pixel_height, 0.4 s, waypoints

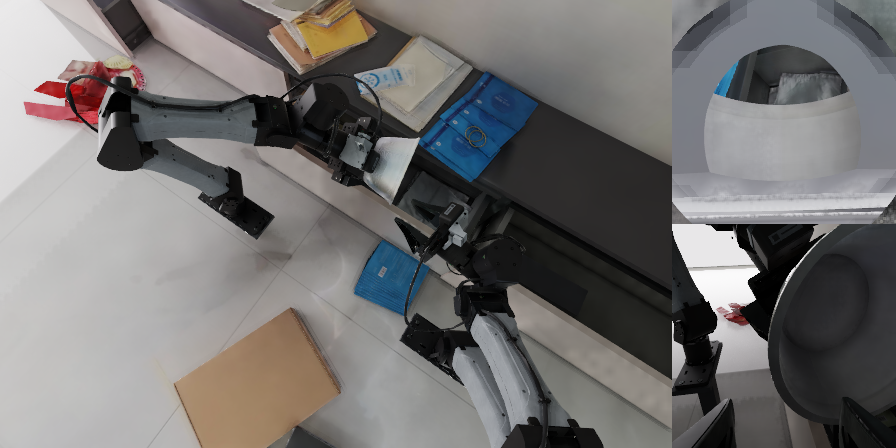R 149 595 219, -74 2 67, 67 1 74, 51. L 86 612 349, 83 55 -9, -38 43 -82, 98. Camera 959, 0 95 31, 100 0 0

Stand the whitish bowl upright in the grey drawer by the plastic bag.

R408215367500497501499 L372163338499499504497
